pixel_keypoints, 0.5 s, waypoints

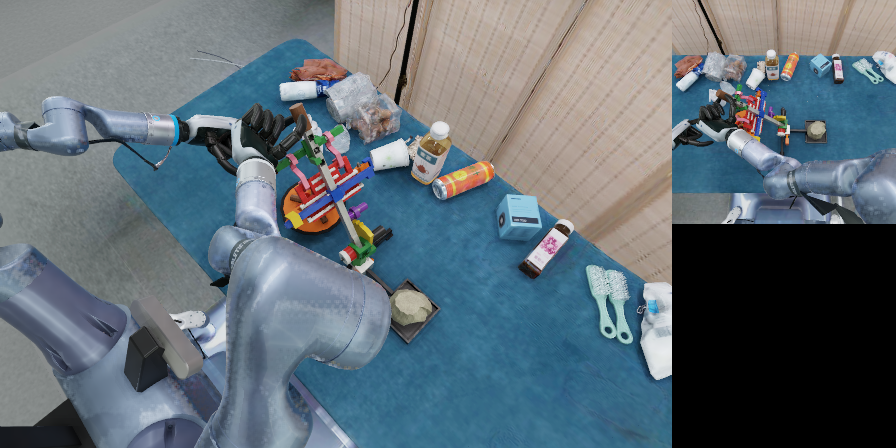R -64 -185 673, 78 -56 29, -52 -30 80, 24, tips -7 96 114, -21 119 142, -24 79 88, -41 80 80, -57 82 66. L -176 -122 790, 74 67 1, 51 -57 65, 71, tips 3 87 134, 19 145 151, 19 78 80, 37 82 73, 54 83 64. Camera 850, 0 -46 -89

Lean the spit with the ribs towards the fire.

R405394509464344524459343496t500500500i500500500r500500500 L339329470400374509374410496t500500500
